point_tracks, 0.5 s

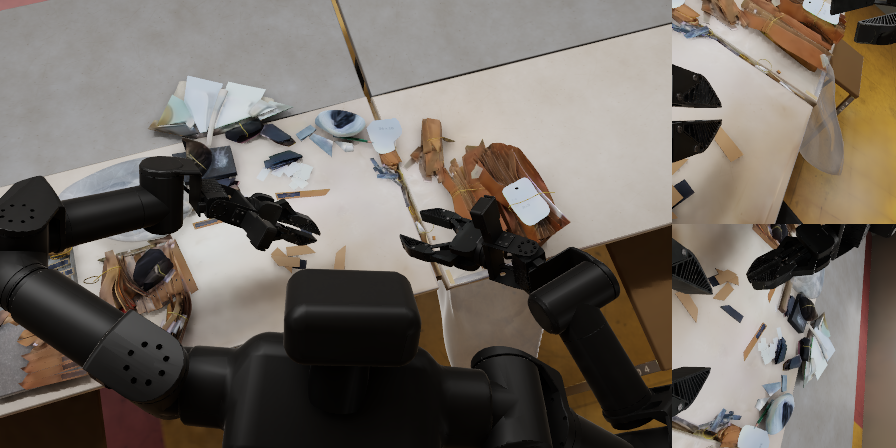R 156 4 1153, -73 -25 64, 62 -66 44, 68. L -51 21 1227, 74 28 61, -49 85 20, 13. Camera 1295, 2 -34 -94
0: (467.2, 242.4, 1.076)
1: (402.0, 240.6, 1.134)
2: (426.7, 211.5, 1.172)
10: (265.5, 217.3, 1.153)
11: (308.0, 240.4, 1.230)
12: (315.6, 227.1, 1.223)

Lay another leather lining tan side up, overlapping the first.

0: (446.1, 237.4, 1.110)
1: (389.0, 243.5, 1.177)
2: (400.4, 223.4, 1.203)
10: (274.7, 203.1, 1.162)
11: (300.0, 230.4, 1.262)
12: (315.0, 215.4, 1.254)
